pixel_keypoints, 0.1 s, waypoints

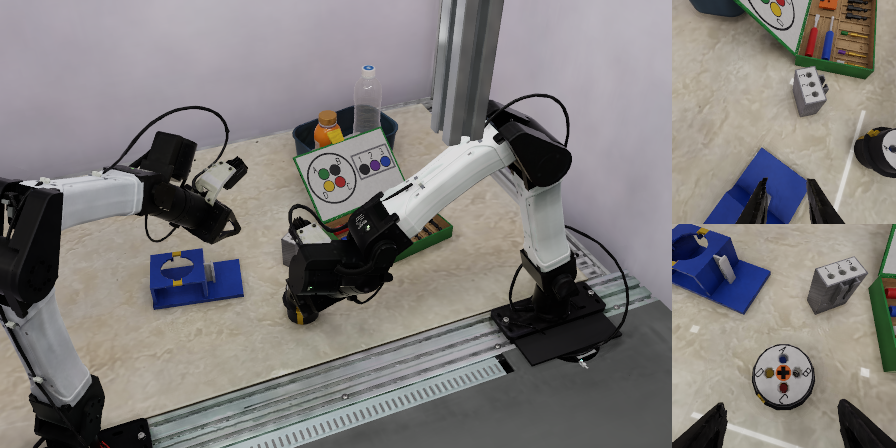R -39 103 1144, -43 17 89, 80 -39 46, 79. L -187 2 1195, 48 24 85, 73 44 -53, 26. Camera 909, -1 -77 -64

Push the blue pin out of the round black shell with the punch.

R502584524447617521495576522 L349474499401508501386493498
